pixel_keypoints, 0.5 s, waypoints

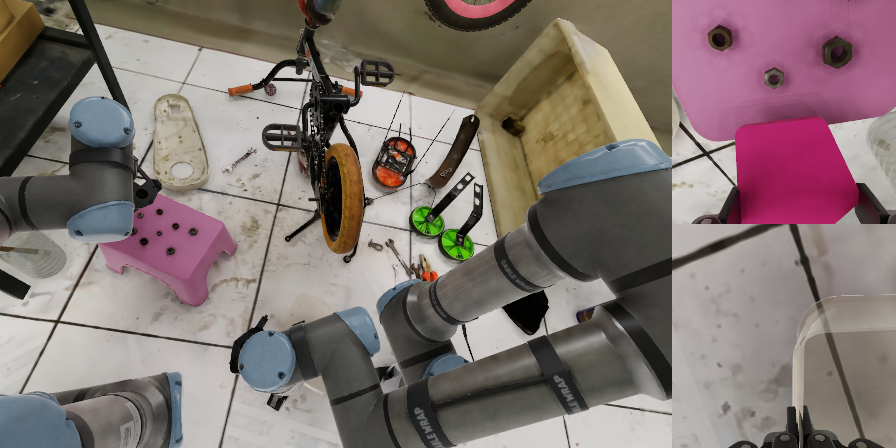R -88 328 725, 2 48 88, 47 -78 41, 5. L -490 -64 718, -55 25 80, -47 70 -54, 77. Camera 850, 19 -48 -86

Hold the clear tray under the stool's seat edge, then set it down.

R455717415460732430463719428 L270424500258468515280443485
